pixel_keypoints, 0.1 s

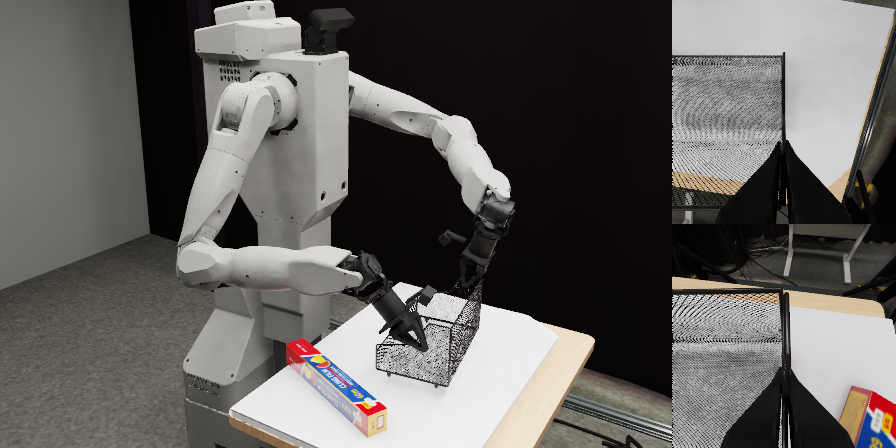R 190 268 1447, 63 77 -2, -42 32 -85, 6. L 329 147 1678, -28 86 43, 42 -29 86, 5. Base. Camera 871, 0 -94 -34

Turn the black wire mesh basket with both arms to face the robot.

R546625505580687501577693506 L647535495630591495628595499 B500500500
